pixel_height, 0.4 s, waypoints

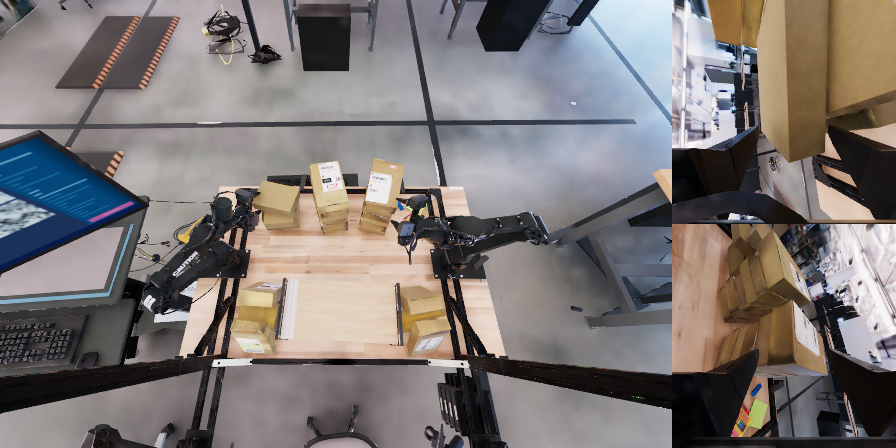R 205 761 410, -57 40 72, 12 -82 56, 80. L -320 867 508, 47 44 76, -13 89 -44, 78. Camera 1051, -1 90 43, 100 1 0

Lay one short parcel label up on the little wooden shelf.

R396211290500500500500 L259198201500499500478
